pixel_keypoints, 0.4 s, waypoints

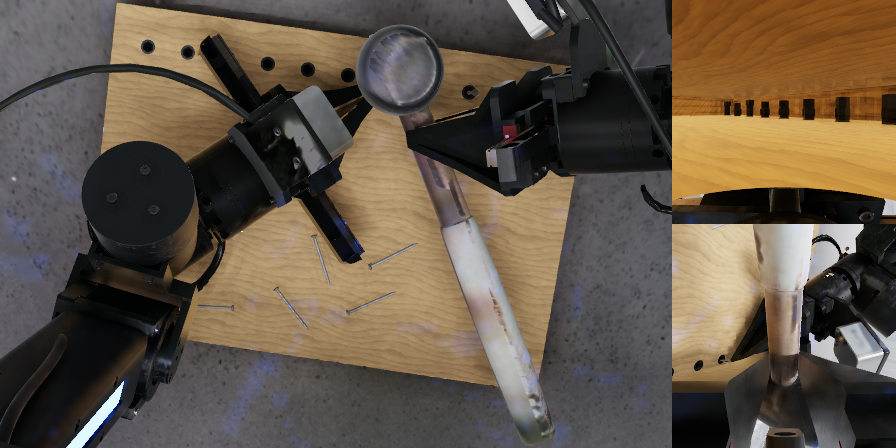R 59 -53 602, -86 2 51, -48 27 -83, 20. L 25 -89 659, 80 -56 24, -55 -83 -9, 1. Camera 708, -5 14 -99

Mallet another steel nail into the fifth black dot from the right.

R791350516605365505592374534 L388453500521280501545334502
